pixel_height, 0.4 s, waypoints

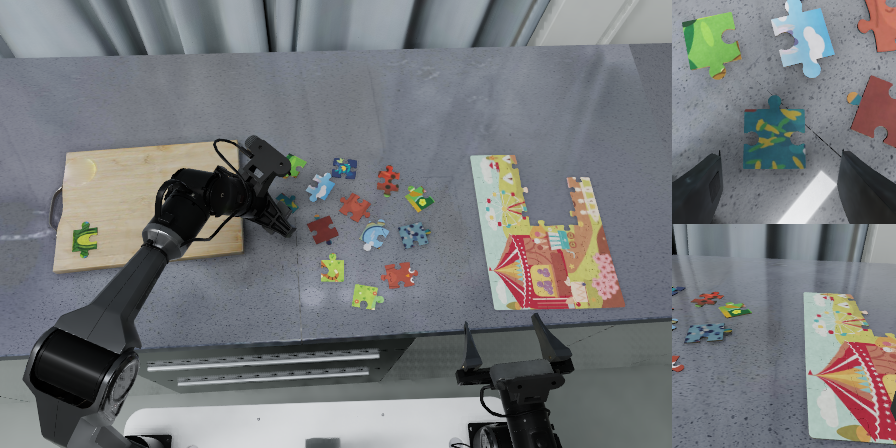R 283 783 182, -9 14 99, 99 -8 10, 104. L -88 799 401, 34 87 36, 75 -2 -66, 61. Camera 859, 3 91 41, 100 -3 0

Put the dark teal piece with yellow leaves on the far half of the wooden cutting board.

L271201058503500503501
